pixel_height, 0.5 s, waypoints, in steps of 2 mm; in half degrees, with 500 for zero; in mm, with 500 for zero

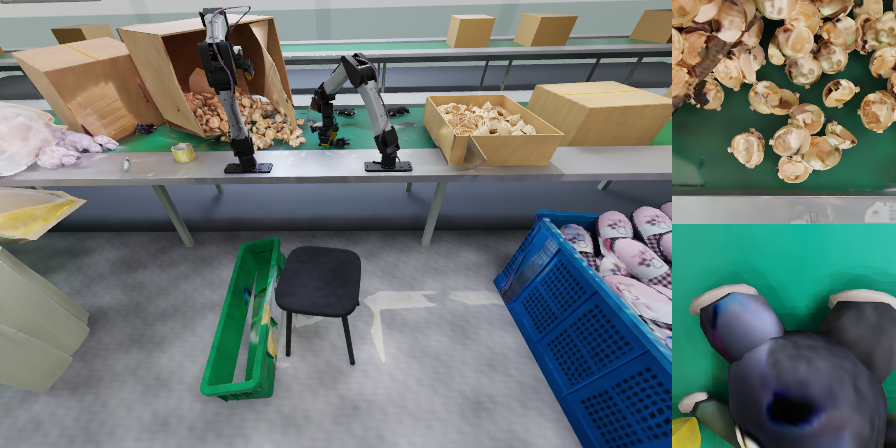R -49 604 1310, 1 100 -5, 37 4 93, 71. L -438 290 1300, -1 89 45, 100 0 1, 94. Camera 1273, -1 67 75, 100 2 0

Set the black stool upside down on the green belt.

R329142335503501500501
